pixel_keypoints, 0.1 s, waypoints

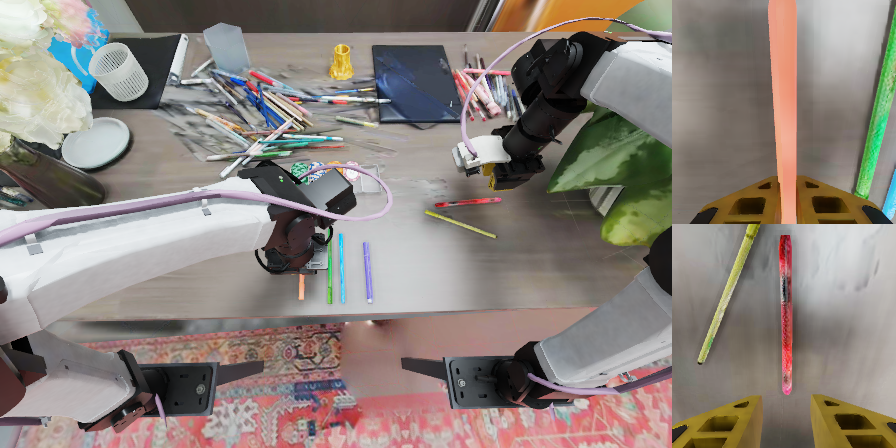R 307 -91 538, 0 42 91, -11 -90 41, 24. L -65 79 524, -1 42 91, 100 -2 2, 6. Camera 553, 1 -42 -91

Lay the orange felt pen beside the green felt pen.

R665412652638475624632446623 L460533535472564527463565527
